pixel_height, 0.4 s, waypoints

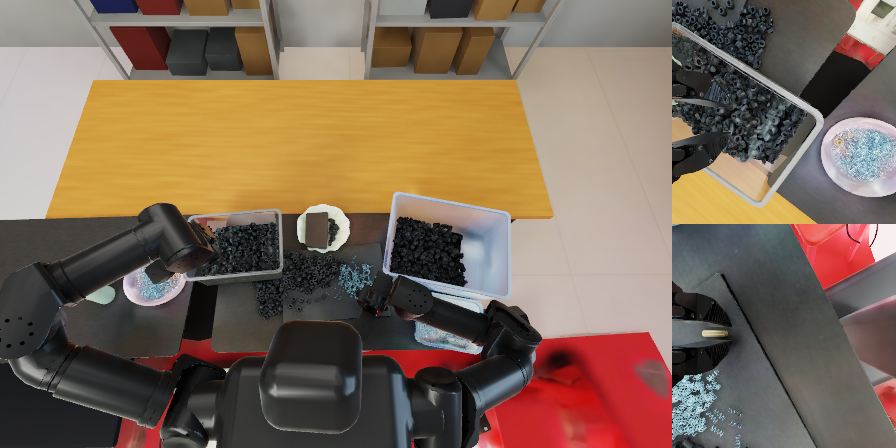R 117 1146 204, 0 100 0, -90 0 43, 15. L -336 955 325, -5 97 25, -60 -23 76, 30. Camera 1170, 1 92 40, 100 -1 0

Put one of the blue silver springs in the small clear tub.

R357300070500516500505 L216251215500500500501
